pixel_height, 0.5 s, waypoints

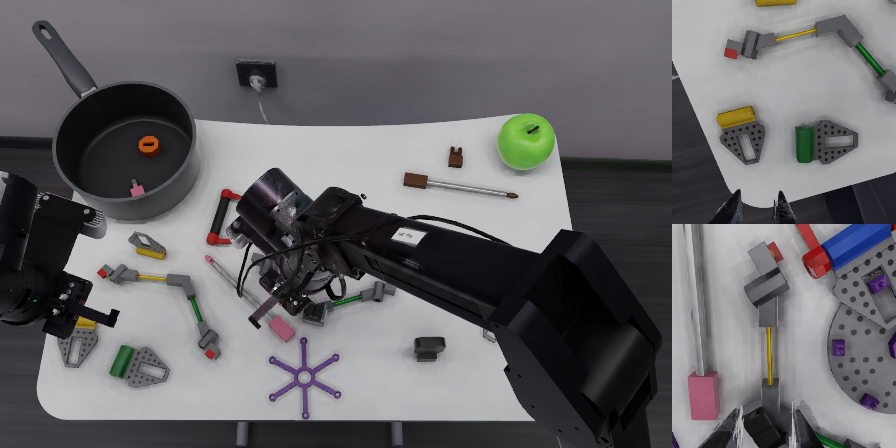R -33 774 279, -15 98 14, 68 0 73, 25. L -284 687 221, 6 98 21, 94 1 -33, 15. Camera 841, 1 91 42, 100 -2 0

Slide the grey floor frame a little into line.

R296292016499500500499 L065304152500500501499
